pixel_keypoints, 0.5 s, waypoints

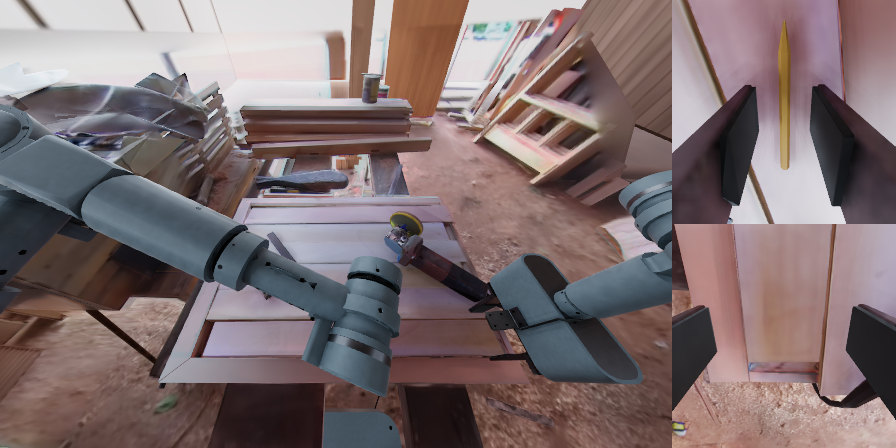R 312 220 383, 0 64 77, 0 -77 64, 79. L 39 248 418, 1 64 77, -20 75 -63, 30. Base. Camera 602, 0 -64 -77

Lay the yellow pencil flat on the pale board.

R701638499665702506641625495 L523647477516695464520639499 B500500500
